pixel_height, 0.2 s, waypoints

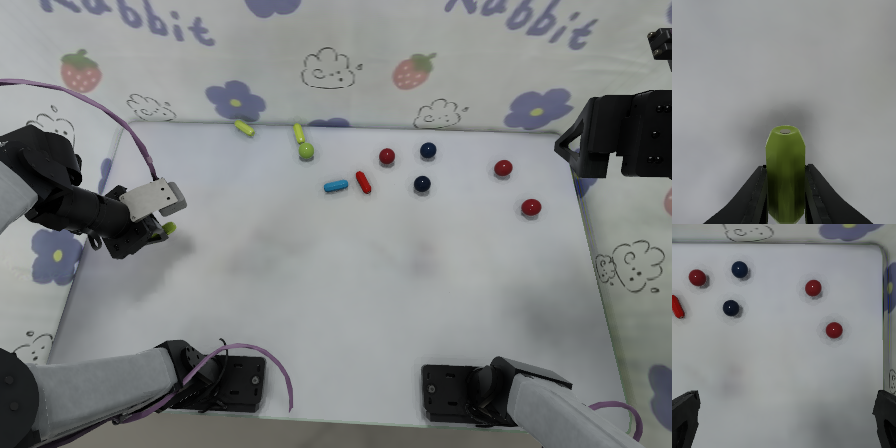R 284 282 184, 2 88 48, 100 0 -3, 90. L -330 518 169, 14 98 10, 61 0 -79, 18. Camera 606, -2 94 33, 100 2 0

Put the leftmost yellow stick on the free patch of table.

L190228093500491500485
